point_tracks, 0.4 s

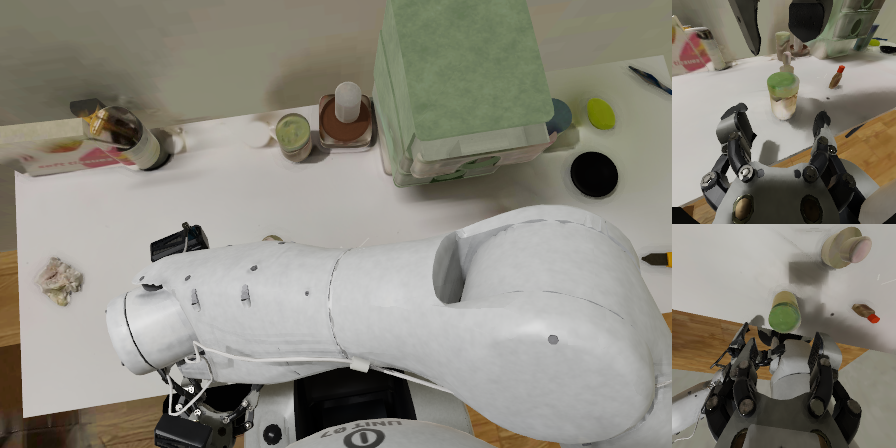R -143 134 688, 0 19 98, 91 -40 8, 74. L -160 217 741, 25 -92 29, 97 25 -5, 88. Camera 842, 0 -19 -98
0: (213.6, 319.3, 0.570)
1: (203.3, 333.2, 0.684)
2: (265.4, 305.6, 0.691)
10: (204.8, 450.4, 0.707)
11: (264.7, 376.1, 0.739)
12: (197.0, 357.5, 0.744)

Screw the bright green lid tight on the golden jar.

done
